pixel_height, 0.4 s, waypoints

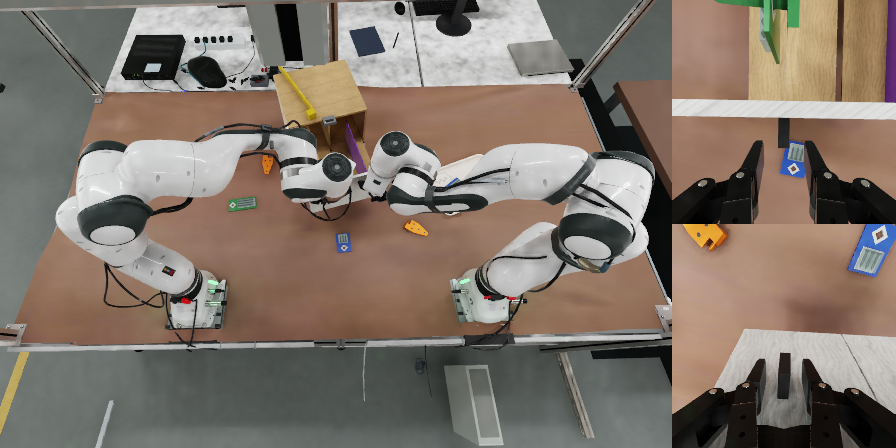R 119 971 585, -5 97 24, -94 4 -33, 35. L -39 948 521, -8 95 28, 95 0 30, 36. Camera 1192, -2 91 41, 100 2 0

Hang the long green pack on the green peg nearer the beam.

R375186222500502501501 L318199295494490494530
